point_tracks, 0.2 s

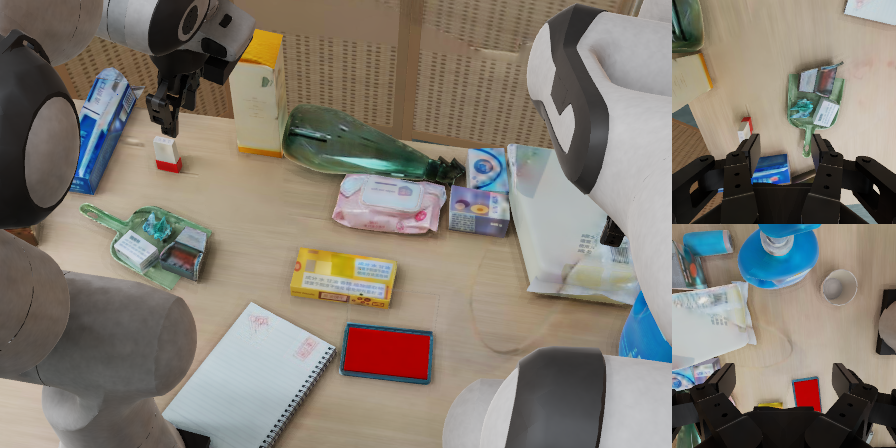R 312 -17 941, -1 64 77, -27 74 -61, 85. L -210 -149 1117, -15 57 81, -33 74 -58, 46. Camera 1041, 0 -62 -79
0: (644.8, 132.6, 0.849)
1: (616.3, 176.3, 0.974)
2: (610.3, 244.6, 0.909)
10: (179.2, 46.2, 1.020)
11: (167.9, 129.3, 1.098)
12: (189.6, 96.5, 1.136)

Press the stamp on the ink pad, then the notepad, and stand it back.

10: (178.3, 44.6, 1.042)
11: (162.6, 124.1, 1.120)
12: (184.5, 92.2, 1.158)
